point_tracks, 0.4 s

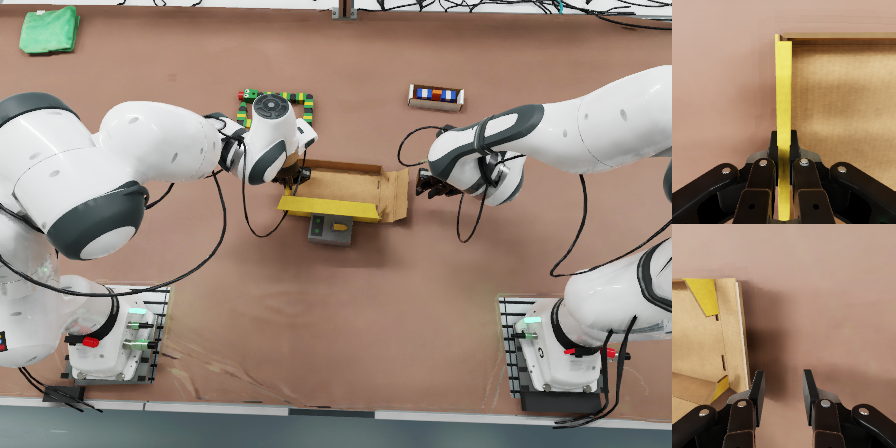R 230 -81 1122, -36 29 89, 93 23 30, 34. L -128 -105 1172, 0 35 94, 99 10 -3, 10. Camera 1094, -1 -35 -94
0: (453.1, 174.2, 1.016)
1: (416.2, 190.0, 1.114)
2: (434.3, 195.3, 1.130)
10: (283.6, 163.8, 1.059)
11: (293.9, 185.6, 1.171)
12: (282.9, 184.5, 1.172)

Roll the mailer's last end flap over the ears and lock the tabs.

0: (451.8, 173.6, 1.019)
1: (414.8, 188.8, 1.117)
2: (432.8, 194.0, 1.134)
10: (283.6, 163.7, 1.059)
11: (292.2, 185.4, 1.172)
12: (284.8, 184.7, 1.172)
